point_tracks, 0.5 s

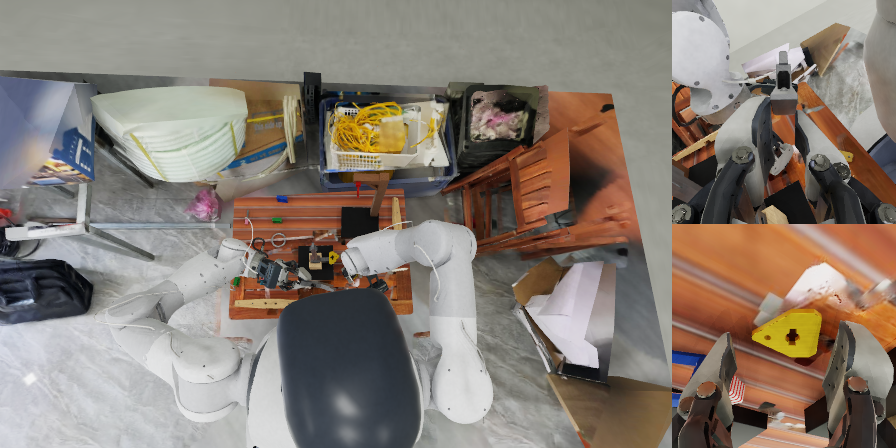R 71 165 1322, 0 30 95, -85 50 -16, 63. L -81 171 1102, 95 29 -7, -29 95 8, 13. Camera 1325, 0 -30 -95
0: (358.0, 263.9, 1.208)
1: (365.8, 264.7, 1.329)
2: (346.0, 276.8, 1.316)
10: (270.0, 269.6, 1.110)
11: (306.8, 287.3, 1.103)
12: (310.0, 276.7, 1.100)

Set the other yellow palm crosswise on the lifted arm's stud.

0: (357.5, 264.5, 1.213)
1: (365.3, 265.1, 1.335)
2: (345.5, 277.4, 1.321)
10: (270.0, 269.7, 1.110)
11: (307.4, 285.2, 1.103)
12: (309.4, 278.8, 1.101)
